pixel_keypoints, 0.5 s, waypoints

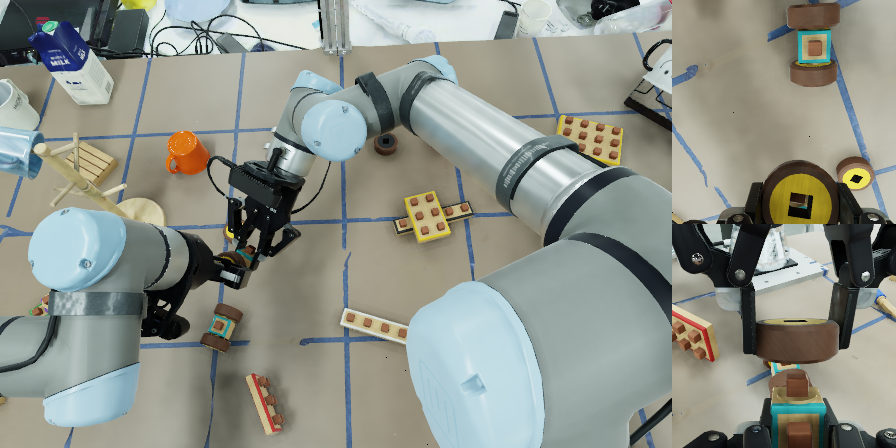R -154 61 738, -42 87 24, -85 -47 22, 32. L -171 69 686, 22 15 96, -92 -30 26, 52. Camera 802, -5 -42 -91

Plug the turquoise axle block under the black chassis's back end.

R438460500416557505406549496 L354557510387558501404568516
